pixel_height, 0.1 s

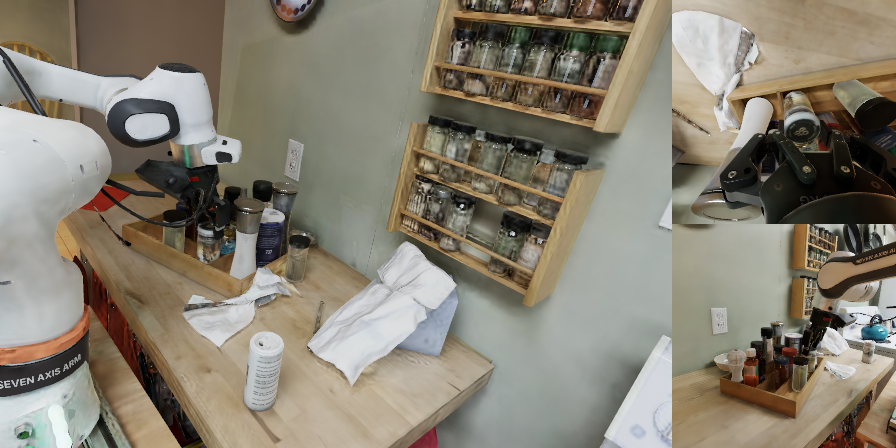R -206 407 853, 17 97 20, -77 0 63, 55. Camera 520, 7 37 92, 98 -18 0

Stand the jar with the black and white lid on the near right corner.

R206212163500502501460
